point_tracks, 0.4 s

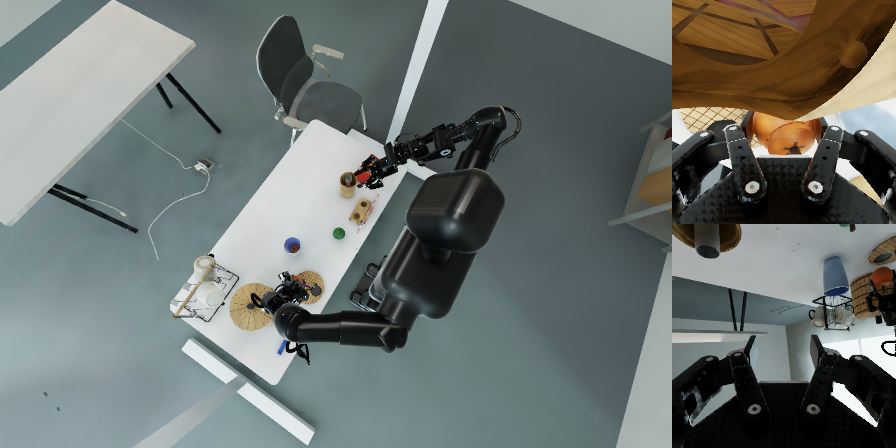R 90 -182 1121, -84 34 43, 17 91 -38, 57. L -182 259 1208, 13 -6 99, -49 -87 1, 62. Camera 1297, 0 -30 -95
0: (384.5, 167.5, 1.070)
1: (356.0, 172.0, 1.136)
2: (359.7, 187.9, 1.106)
10: (286.7, 290.6, 1.090)
11: (290.6, 274.3, 1.209)
12: (299.5, 290.5, 1.208)

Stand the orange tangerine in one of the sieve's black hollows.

0: (384.5, 167.5, 1.070)
1: (356.0, 172.0, 1.136)
2: (359.8, 188.0, 1.106)
10: (288.9, 291.5, 1.101)
11: (292.9, 276.0, 1.220)
12: (301.0, 290.7, 1.220)
